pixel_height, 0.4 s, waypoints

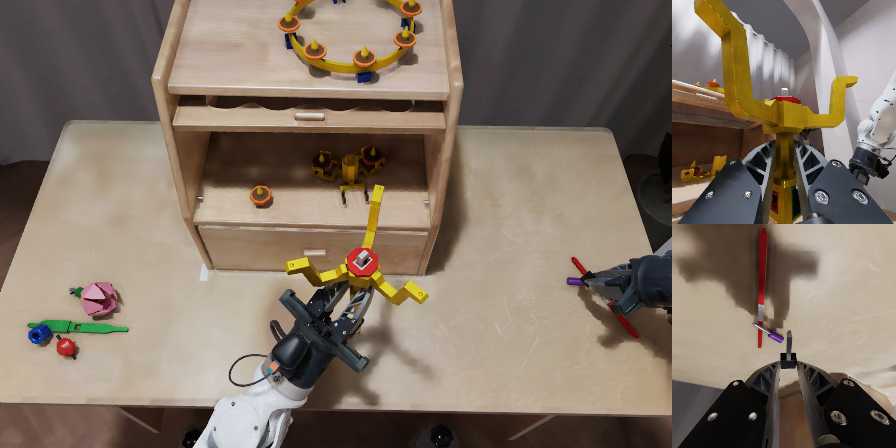R 427 785 372, -31 84 43, -80 1 -61, 19. L 36 629 298, 60 -50 62, 72 0 -70, 18. Camera 861, 0 85 52, 100 0 0

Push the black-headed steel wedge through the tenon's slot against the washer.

R565238205499506496481 L363278232500500500482
